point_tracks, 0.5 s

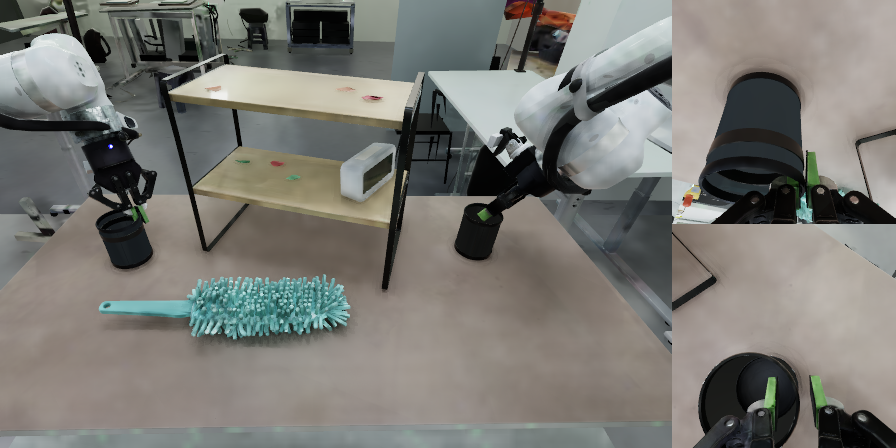R 333 -27 802, -36 47 81, 73 -40 56, 30. L -402 -12 757, 28 91 30, 71 -40 58, 8. Camera 674, 2 -80 -60
0: (532.8, 180.3, 0.705)
1: (483.4, 216.1, 0.788)
2: (494.9, 207.4, 0.816)
10: (113.4, 162.0, 0.721)
11: (147.0, 215.7, 0.765)
12: (133.1, 221.1, 0.749)

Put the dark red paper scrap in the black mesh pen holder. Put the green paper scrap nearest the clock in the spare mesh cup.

0: (532.8, 180.4, 0.705)
1: (483.4, 216.1, 0.788)
2: (494.9, 207.4, 0.816)
10: (114.2, 162.7, 0.723)
11: (153.4, 213.9, 0.773)
12: (128.6, 223.8, 0.744)
